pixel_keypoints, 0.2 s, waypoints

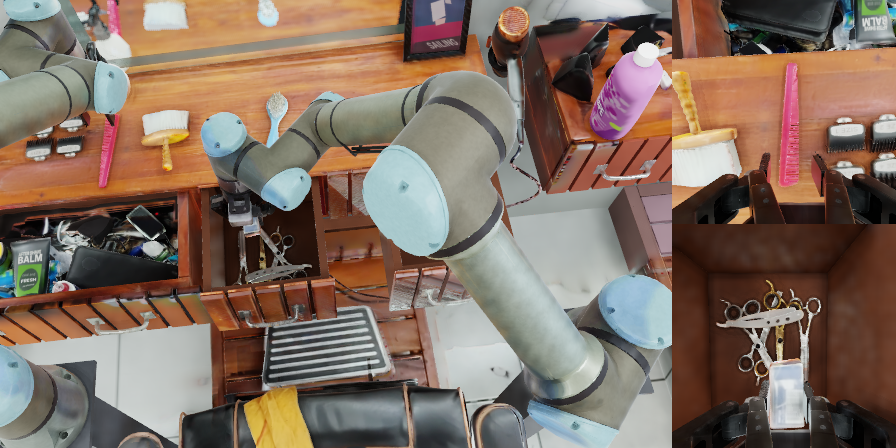R -176 -11 1353, 2 45 89, -99 10 -3, 34. L -471 -210 1298, 2 45 89, -100 5 0, 44. Camera 1334, -2 -45 -89

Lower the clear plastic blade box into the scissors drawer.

R413479556426517551417518552 L249307529257363527285360526
